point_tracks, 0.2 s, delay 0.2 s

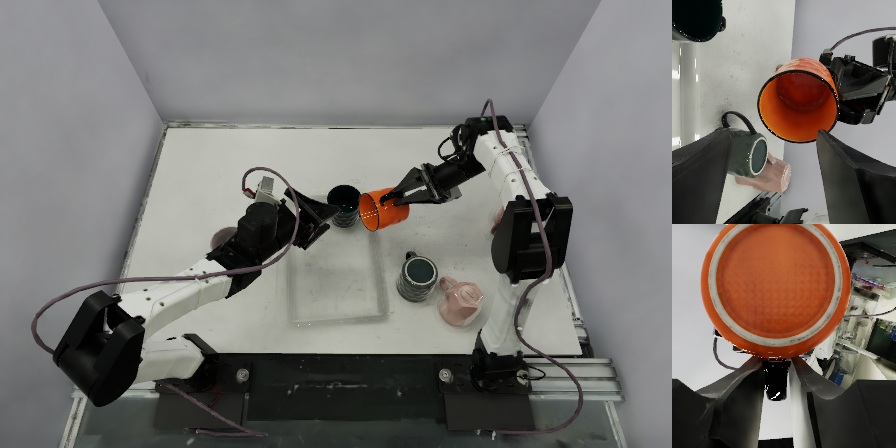R 135 -57 887, -78 44 45, 36 90 -25, 15. L -18 -16 889, 60 -49 63, 35 -54 -76, 61. Camera 962, -1 -51 -86
0: (448.3, 170.4, 0.833)
1: (395.2, 190.7, 0.891)
2: (401.6, 204.8, 0.882)
10: (290.5, 245.4, 0.814)
11: (334.1, 206.0, 0.859)
12: (321.7, 226.7, 0.920)

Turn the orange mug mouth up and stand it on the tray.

0: (449.7, 164.3, 0.816)
1: (393.5, 184.2, 0.861)
2: (396.8, 192.8, 0.856)
10: (291.0, 245.2, 0.817)
11: (335.8, 206.2, 0.858)
12: (323.9, 226.8, 0.921)
